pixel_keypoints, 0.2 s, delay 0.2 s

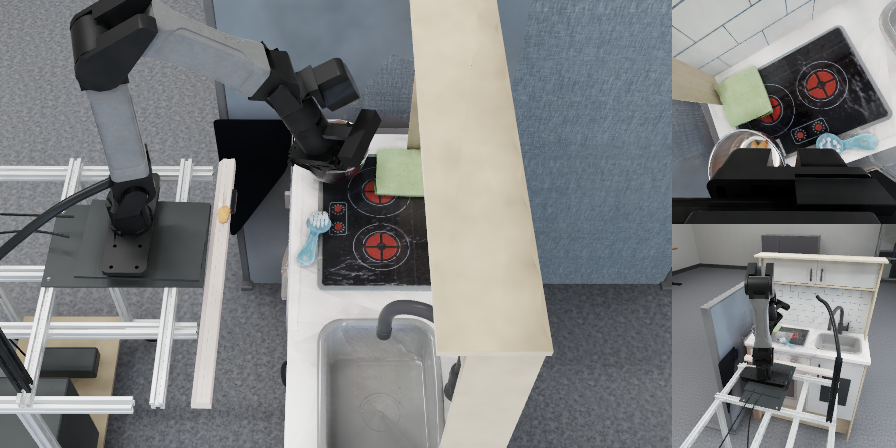R -27 -86 1472, 40 55 73, -40 82 -40, 4. Camera 1266, 1 -58 -81

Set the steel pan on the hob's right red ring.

R473383473507463461497473465
